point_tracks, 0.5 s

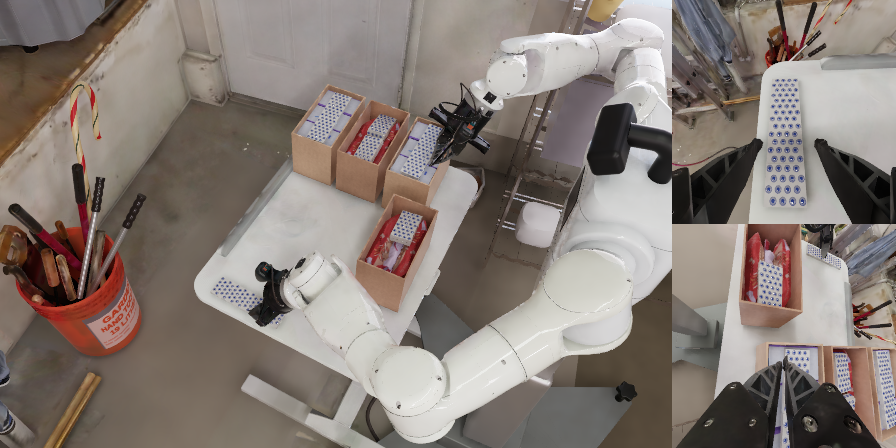R 218 -138 1347, -46 65 60, -84 -55 -6, 0. L -159 169 1311, -52 24 82, 49 -70 52, 65. Camera 1211, 0 -57 -82
0: (465.5, 122.3, 1.275)
1: (437.3, 165.0, 1.348)
2: (429.9, 160.0, 1.347)
10: (288.1, 293.7, 1.213)
11: (273.5, 286.8, 1.333)
12: (251.8, 317.0, 1.289)

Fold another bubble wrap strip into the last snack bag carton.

0: (465.5, 122.3, 1.275)
1: (437.3, 165.0, 1.348)
2: (429.9, 160.1, 1.347)
10: (288.5, 298.4, 1.230)
11: (274.2, 291.3, 1.351)
12: (252.7, 321.6, 1.306)
